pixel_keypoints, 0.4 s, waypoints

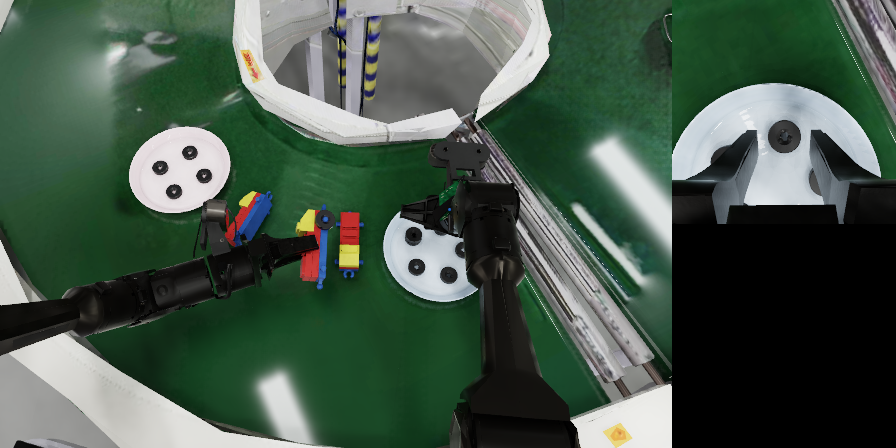R 179 -11 777, 4 4 100, 100 6 -4, 37. L -34 30 668, 93 -27 26, -18 30 94, 31. Camera 748, -1 -43 -90

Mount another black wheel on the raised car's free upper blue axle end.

R623492529589494525626498525 L392570500475535479476529522
